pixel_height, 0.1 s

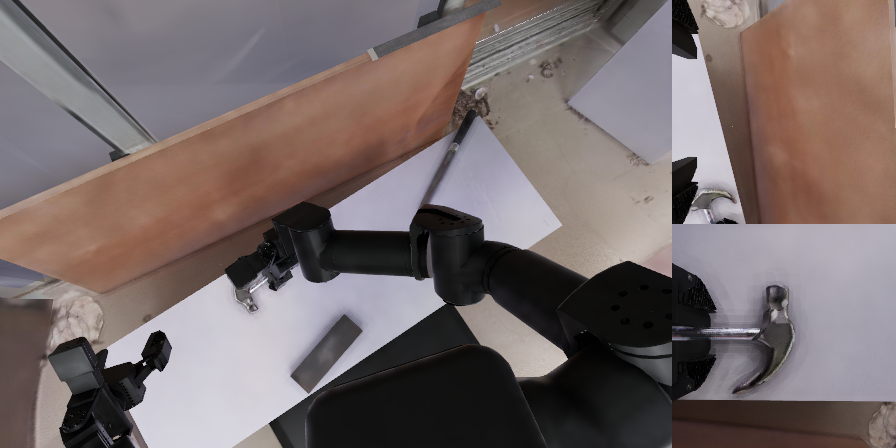R -161 1115 108, -29 93 -24, -61 1 79, 11. L -376 888 -28, -19 81 55, 95 0 32, 82. Camera 1148, 0 98 21, 100 0 0

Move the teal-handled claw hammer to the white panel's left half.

R267276033502499500489
